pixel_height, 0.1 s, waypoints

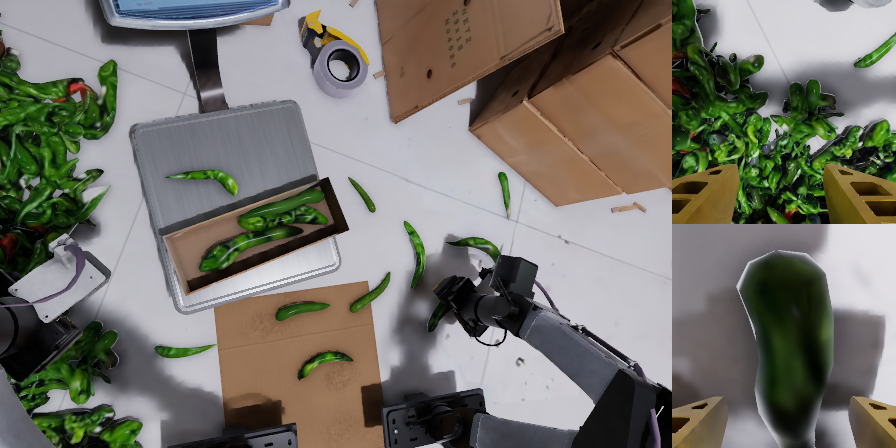R 469 820 -70, 0 100 1, 67 1 -75, 59. L -215 585 -55, -1 100 -1, 73 0 -68, 43. Camera 851, 25 96 11, 97 -25 0

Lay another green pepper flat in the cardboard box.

R447305018497499500495 L044317267500499501501
